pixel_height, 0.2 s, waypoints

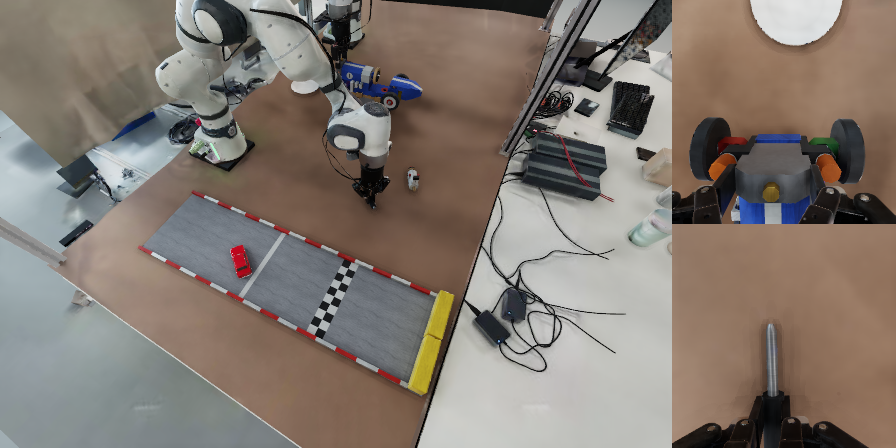R 107 852 677, 3 100 -8, 95 0 31, 18. L 10 688 1285, 1 100 -1, 41 1 91, 64. Camera 869, -1 83 56, 100 2 0

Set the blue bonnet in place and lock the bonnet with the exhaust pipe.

R370199017500500500482 L341058201501500500461
